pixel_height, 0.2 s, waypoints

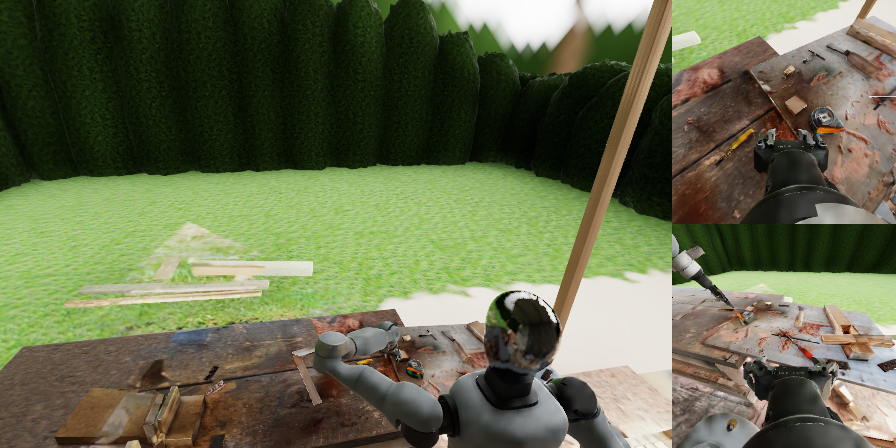R 725 1172 953, -36 59 72, 91 3 42, 102. L 269 1213 1171, 20 89 41, 89 2 -46, 55. Camera 1299, 0 39 92, 100 0 0

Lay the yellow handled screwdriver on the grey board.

L386359081498509501499
